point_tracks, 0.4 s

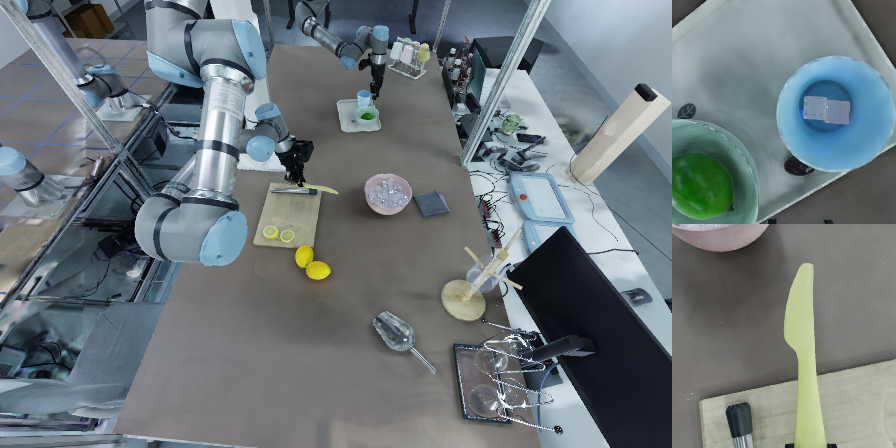R -138 -165 1151, 26 61 75, -25 79 -56, 22. L 221 -710 1619, 2 69 72, 45 -65 61, 32. Camera 1008, 1 -58 -81
0: (289.6, 158.5, 1.061)
1: (302.8, 178.4, 1.162)
2: (299.5, 185.9, 1.139)
10: (377.5, 73.2, 1.532)
11: (377.5, 94.4, 1.635)
12: (374.1, 98.0, 1.603)

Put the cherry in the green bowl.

0: (289.5, 158.5, 1.061)
1: (301.9, 180.4, 1.156)
2: (300.3, 184.0, 1.145)
10: (379.4, 74.6, 1.542)
11: (377.9, 95.4, 1.646)
12: (375.0, 99.0, 1.613)
